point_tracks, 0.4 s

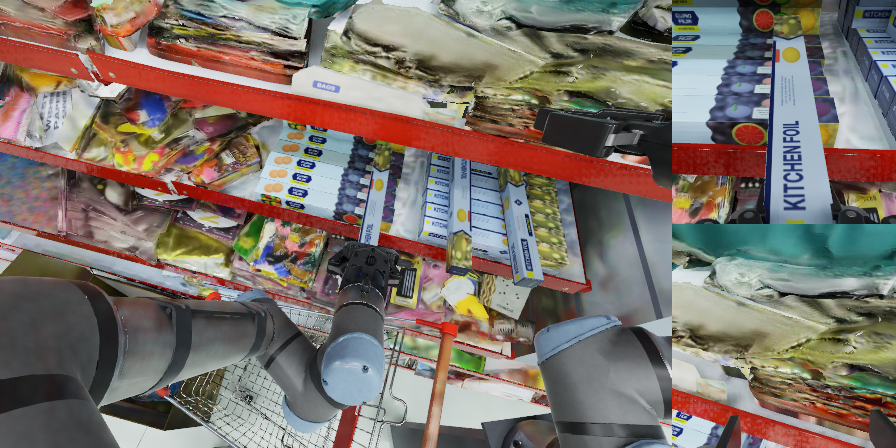R 260 -116 346, -14 -46 88, 99 -5 13, 87. L 62 57 662, 14 -40 90, 98 20 -6, 38. Camera 1675, 5 -51 -86
0: (702.6, 143.6, 0.241)
1: (530.5, 117.6, 0.339)
2: (618.6, 116.7, 0.353)
10: (362.4, 284.6, 0.554)
11: (379.8, 254.1, 0.660)
12: (352.4, 248.3, 0.664)

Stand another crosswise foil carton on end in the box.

10: (348.9, 301.0, 0.500)
11: (359.9, 264.0, 0.609)
12: (349.3, 262.2, 0.611)
